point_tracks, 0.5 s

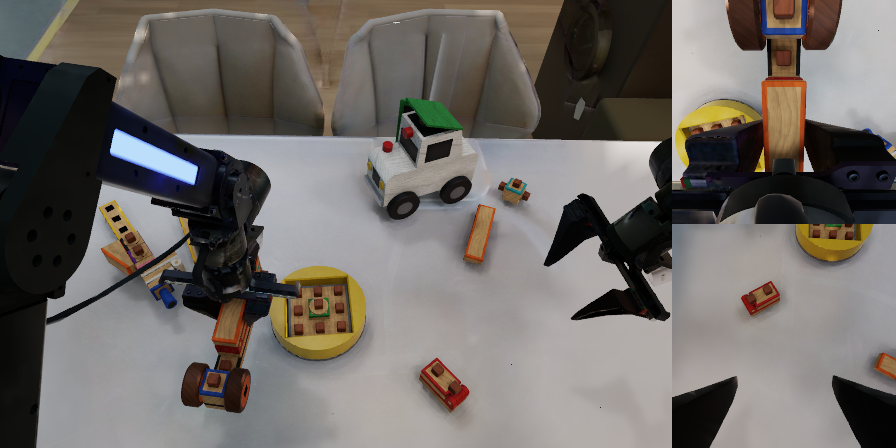R 285 78 623, -49 61 62, -14 -76 64, 77. L -133 128 674, -2 68 73, -99 -11 8, 31. Camera 702, 0 -64 -76
0: (650.0, 228.7, 0.548)
1: (582.3, 321.2, 0.592)
2: (548.9, 255.6, 0.654)
10: (224.1, 263.7, 0.586)
11: (218.6, 316.7, 0.676)
12: (255.7, 321.5, 0.672)

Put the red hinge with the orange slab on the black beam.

0: (650.0, 228.7, 0.548)
1: (582.3, 321.5, 0.592)
2: (548.7, 255.1, 0.654)
10: (288.5, 242.1, 0.584)
11: (287.0, 300.2, 0.672)
12: (301.9, 299.9, 0.673)
